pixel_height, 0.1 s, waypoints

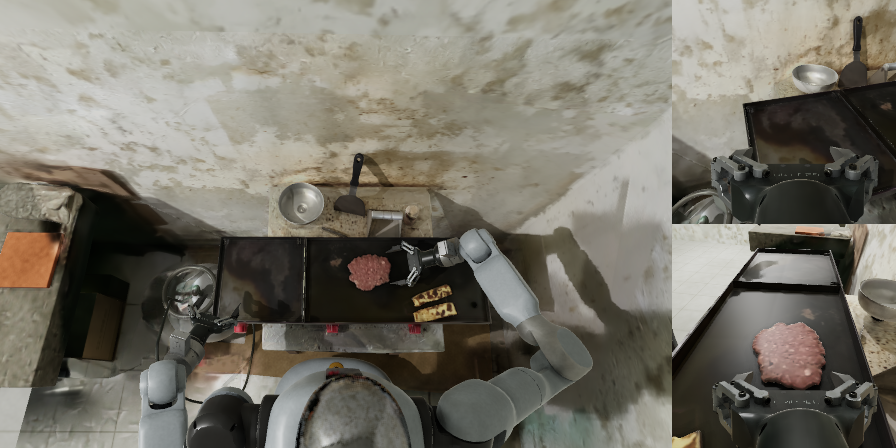R 191 1232 346, -80 60 -5, -10 -5 99, 101. L -309 1146 228, 24 57 79, 96 -2 -27, 102. Camera 1326, 2 93 38, 100 -2 0

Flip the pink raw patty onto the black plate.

R388268093500500500501
